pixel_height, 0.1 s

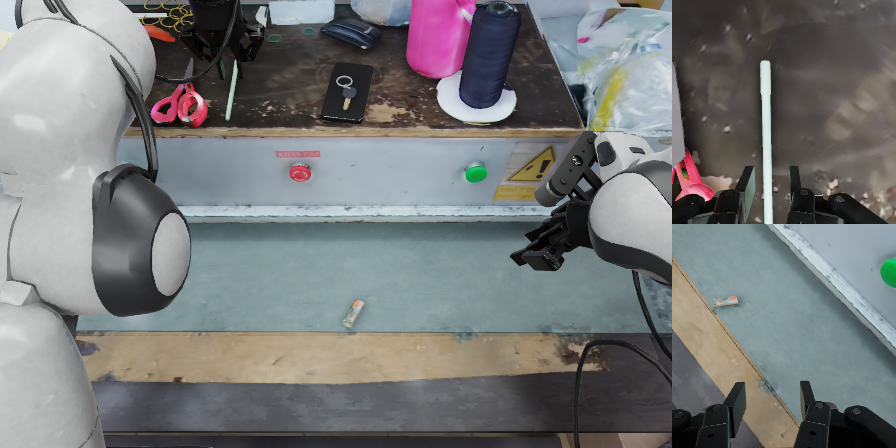R 283 640 431, -35 89 28, 62 0 79, 44. L -183 565 750, 0 99 13, 100 0 -1, 30. Camera 933, 0 80 59, 100 0 0

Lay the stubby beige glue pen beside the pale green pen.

R527247293500500500499 L238078390498504500499
